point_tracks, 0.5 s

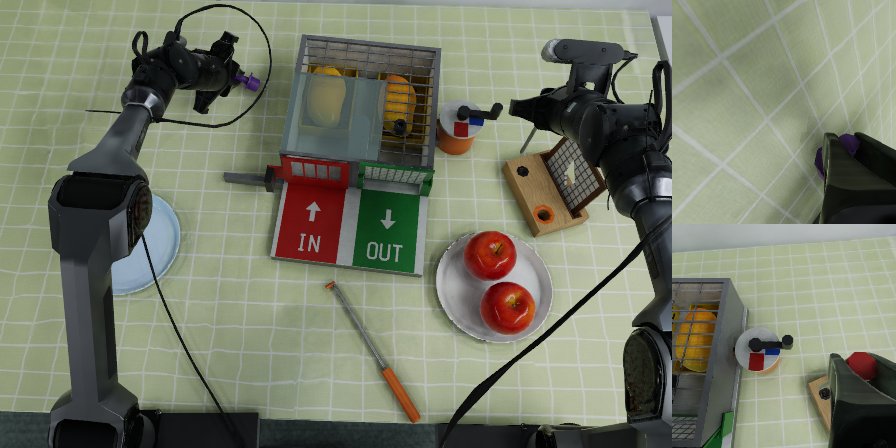R 305 -170 768, 5 -33 94, 100 9 -2, 18. L -186 -272 990, 29 -21 93, 46 -83 -33, 14. Camera 850, 0 -38 -92
0: (582.6, 116.9, 0.655)
1: (537.1, 103.3, 0.769)
2: (563.8, 105.6, 0.768)
10: (199.9, 72.2, 0.878)
11: (238.2, 67.1, 0.985)
12: (231.0, 83.9, 0.996)

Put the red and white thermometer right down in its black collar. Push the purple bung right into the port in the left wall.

0: (540.6, 89.1, 0.630)
1: (496.4, 77.2, 0.741)
2: (512.5, 76.4, 0.742)
10: (200.2, 69.4, 0.869)
11: (242.6, 72.4, 0.976)
12: (239.7, 83.3, 0.981)
